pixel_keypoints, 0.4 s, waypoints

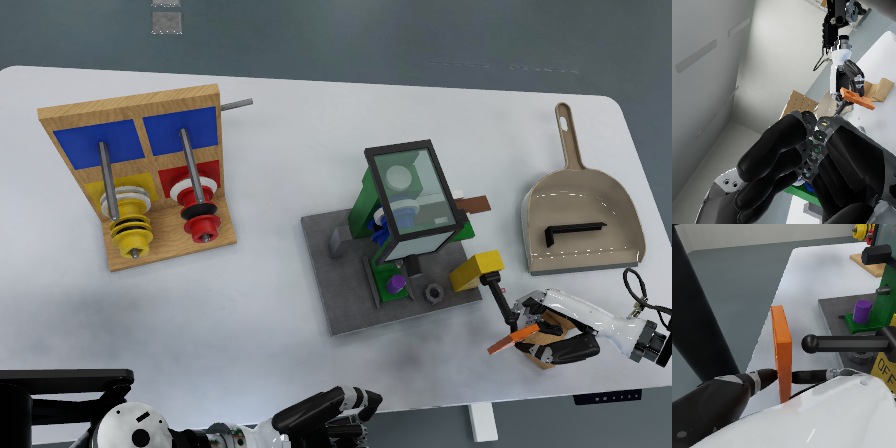R 259 168 729, -94 32 8, -25 -86 45, 9, tips -33 104 192, -38 142 212, -44 110 161, -64 116 153, -85 122 146. L 44 176 507, 77 -55 33, 16 67 72, 0, tips 41 119 192, 43 156 203, 46 120 151, 68 124 144, 89 128 137. Camera 762, 18 -40 -90

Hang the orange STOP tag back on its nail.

R757634500679681503673661497t500499500i500500500 L493827651582758640587754638t500500500i500500500l500500500
